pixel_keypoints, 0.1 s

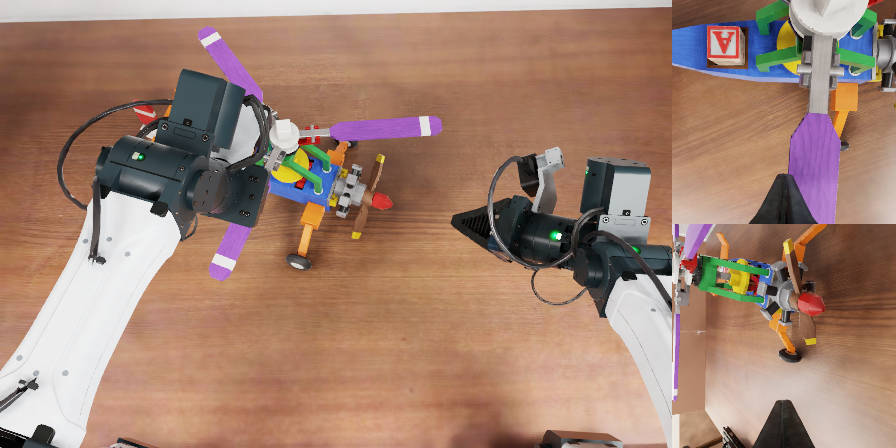R 158 -3 782, -77 -19 61, 55 29 79, 0. L -117 -41 759, 12 -2 99, 96 27 -11, 0. Camera 904, -1 -36 -93

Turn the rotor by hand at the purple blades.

R720526500623492500629499500 L370439474412444478397438478
